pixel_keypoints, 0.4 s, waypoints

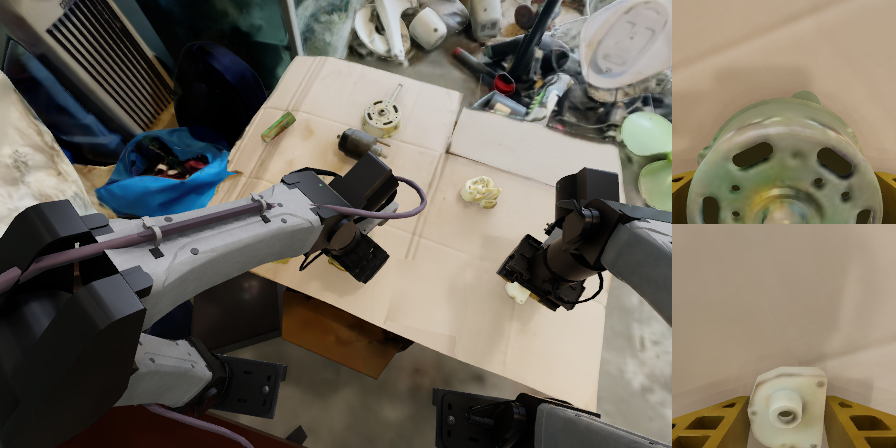R 311 99 575, 7 38 92, 76 58 -29, 36. L 26 39 609, 20 23 95, 72 63 -30, 79. Camera 601, -6 -37 -93

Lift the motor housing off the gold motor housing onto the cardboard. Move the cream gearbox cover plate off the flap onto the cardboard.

R723557490663566498707610486 L502513493539565490492503498
